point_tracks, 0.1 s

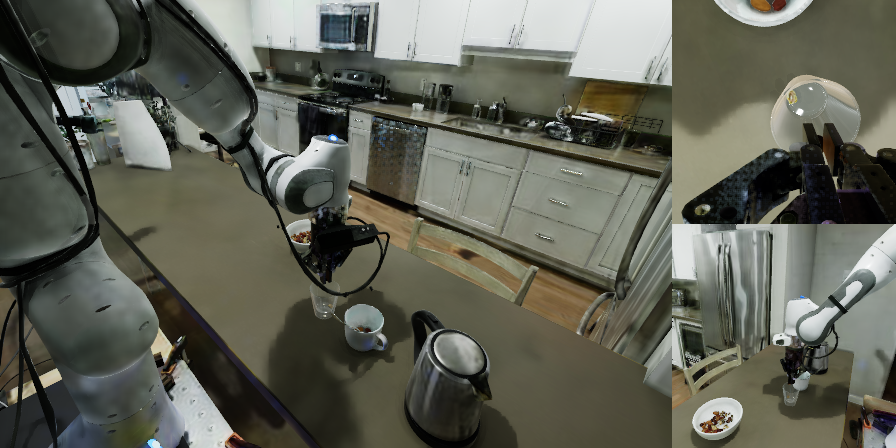R -25 132 825, -4 87 50, -89 19 -41, 10. Camera 641, 3 -87 -49
0: (327.1, 236.4, 0.766)
1: (331.3, 275.9, 0.832)
2: (320.2, 279.1, 0.819)

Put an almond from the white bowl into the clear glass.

0: (326.2, 247.7, 0.781)
1: (328.5, 286.3, 0.844)
2: (321.4, 288.5, 0.836)
